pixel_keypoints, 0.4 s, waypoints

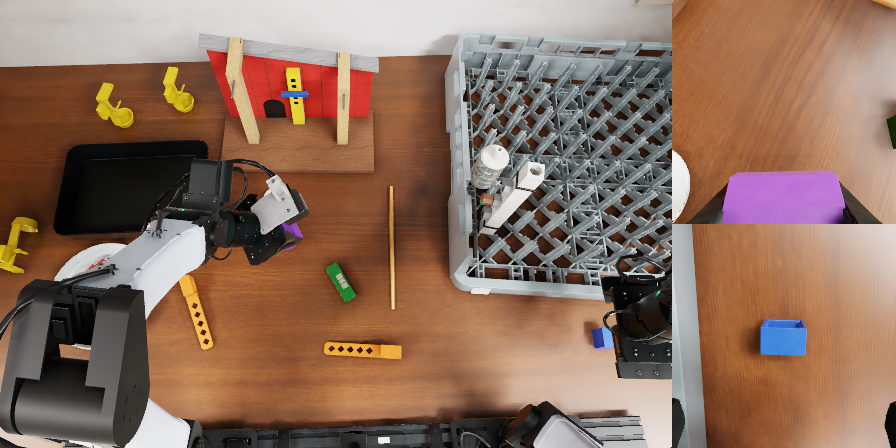R 429 165 687, 17 37 91, -4 93 -36, 95. L -81 11 792, 62 3 78, 44 82 -37, 41. Camera 792, 0 -36 -93

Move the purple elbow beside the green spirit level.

R818641500773606500788721500 L415513536485523491477486487
